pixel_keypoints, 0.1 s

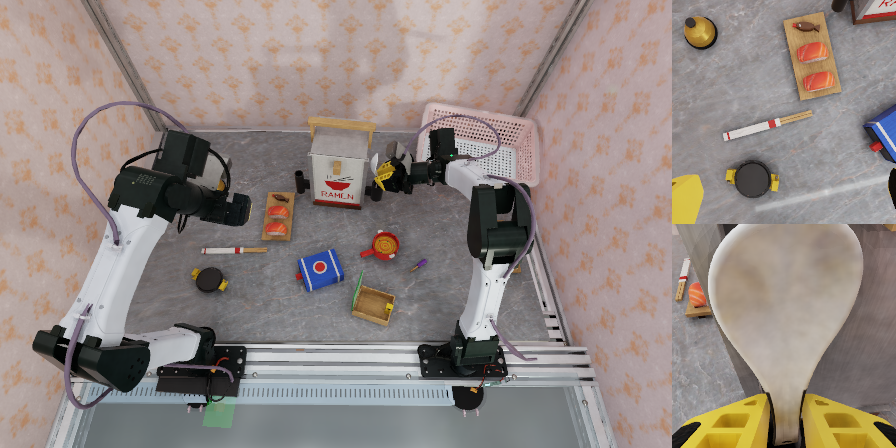R 117 -127 1003, -91 3 42, 21 -84 51, 17. L -243 -37 777, 9 4 99, 98 18 -10, 93. Camera 939, 1 -50 -86

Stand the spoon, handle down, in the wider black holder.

R589427497543438502545425497 L357464500410480500359466500
